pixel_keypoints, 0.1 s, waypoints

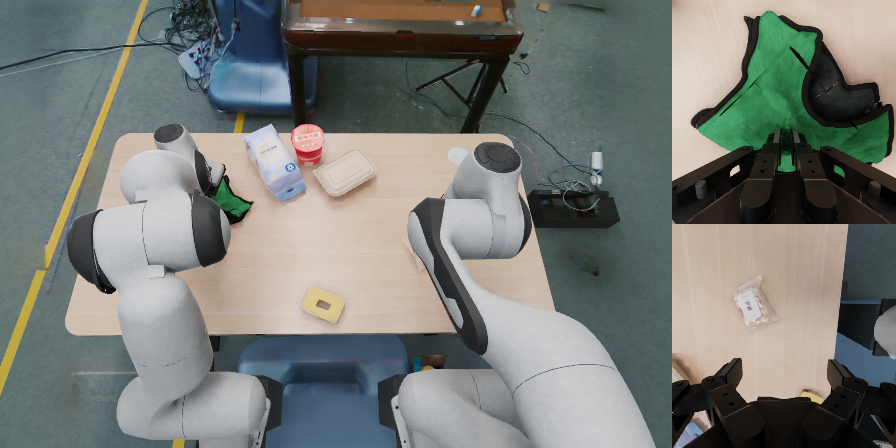R 243 37 877, 0 43 90, 3 90 -43, 85. L -400 -77 1196, -2 42 91, -20 89 -42, 10. Camera 1105, 2 -42 -91

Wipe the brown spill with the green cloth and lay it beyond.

L362434505371476500377454508
